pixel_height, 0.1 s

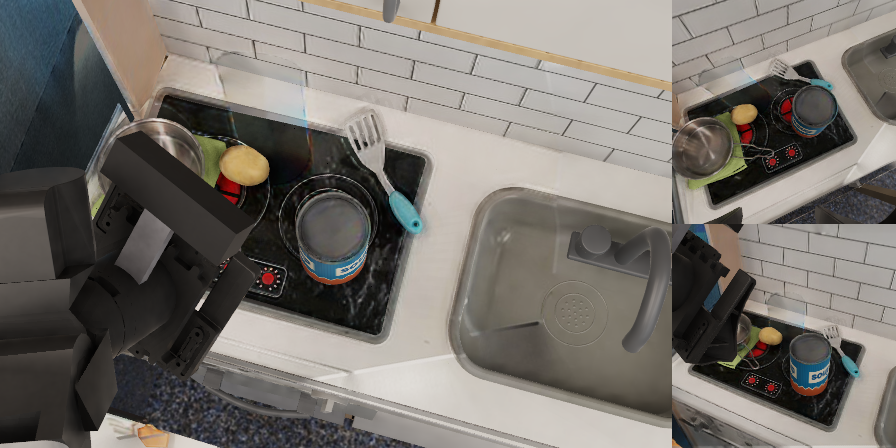R -117 661 140, 37 77 52, 78 4 -62, 63. Camera 814, 0 96 28, 100 0 0

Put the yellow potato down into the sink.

R178308119494528509501
